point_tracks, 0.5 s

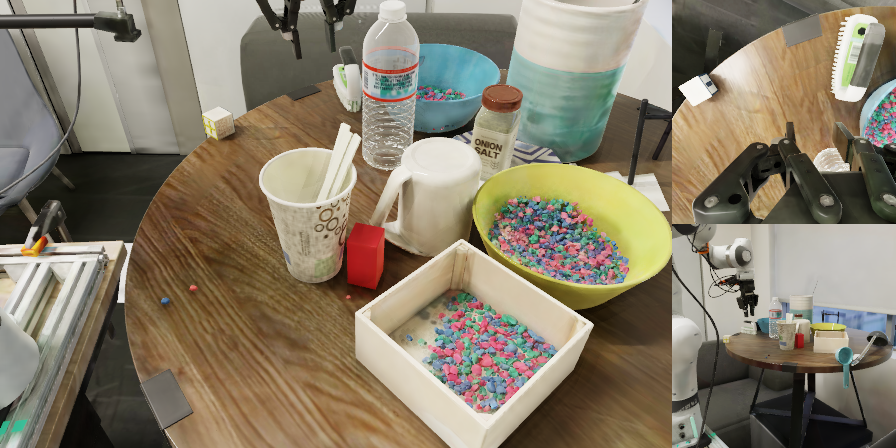R -29 -229 702, 8 75 65, 95 -25 17, 42. Camera 407, -3 -75 -66
0: (302.5, -56.2, 0.624)
1: (290.2, 50.4, 0.697)
2: (336.9, 41.0, 0.707)

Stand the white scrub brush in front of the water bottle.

0: (347.9, -77.0, 0.684)
1: (326.7, 20.5, 0.760)
2: (370.6, 17.2, 0.766)
